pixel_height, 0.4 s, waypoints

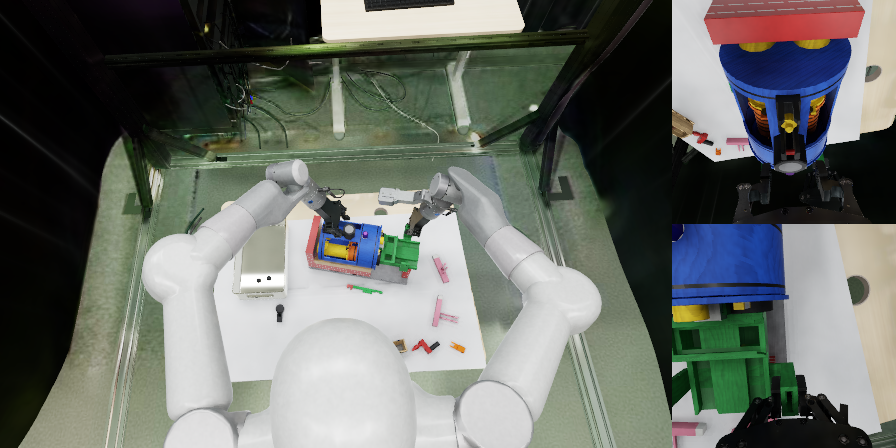R 194 1086 506, -25 97 5, 19 0 98, 14. L -1 1003 481, 48 87 -9, 18 0 98, 43. Camera 1229, -2 90 43, 100 2 0

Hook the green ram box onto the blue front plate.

R409229144500500500515 L343225227499499499499
